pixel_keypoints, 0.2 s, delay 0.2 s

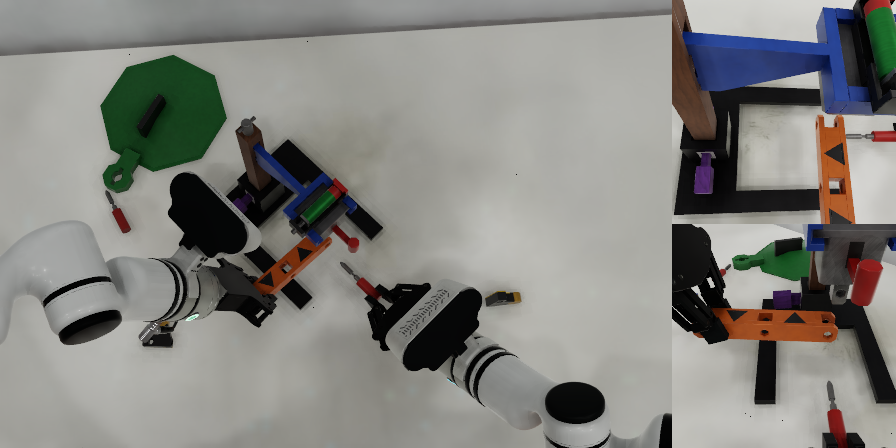R 52 90 1001, -48 -29 83, 72 -67 19, 11. L -90 79 966, 29 12 95, 68 67 -29, 23. Camera 1038, 0 -29 -96

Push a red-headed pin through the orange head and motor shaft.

R609664465538607464550588463 L423551503463559509451541500
